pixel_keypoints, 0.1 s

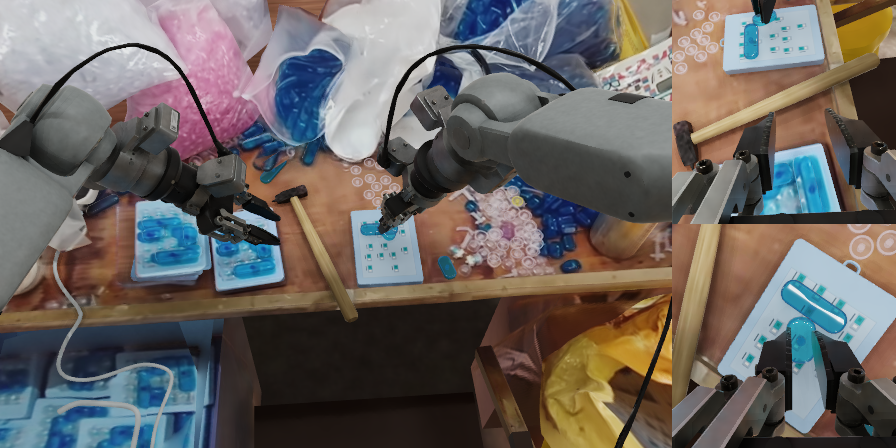R 74 4 951, -29 41 87, 78 -42 46, 16. L -84 8 886, 68 37 64, 5 84 -54, 32. Camera 837, 0 -57 -82

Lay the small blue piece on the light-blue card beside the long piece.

R561455498536515507548507497 L367456500438535499438482501
